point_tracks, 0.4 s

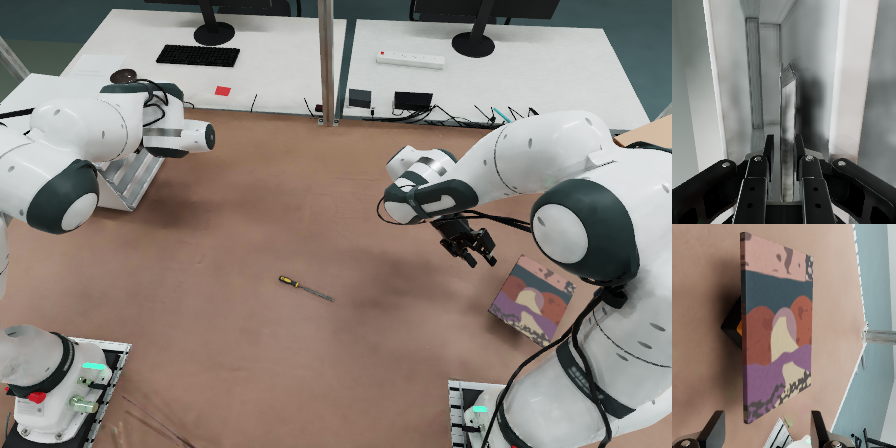R 371 98 919, 65 74 17, 42 -16 -89, 60. L -674 -261 1055, -97 -8 24, 16 56 81, 20. Camera 989, 0 -54 -84
0: (454.4, 227.9, 0.898)
1: (470.8, 263.8, 0.955)
2: (495.4, 261.8, 0.883)
10: (138.6, 135.0, 1.026)
11: (108.6, 139.3, 1.071)
12: (99.2, 128.7, 1.038)

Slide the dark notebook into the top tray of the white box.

0: (454.5, 227.8, 0.898)
1: (470.9, 263.7, 0.954)
2: (495.4, 261.7, 0.883)
10: (135.8, 143.9, 1.005)
11: (105.4, 148.2, 1.051)
12: (95.7, 137.6, 1.018)
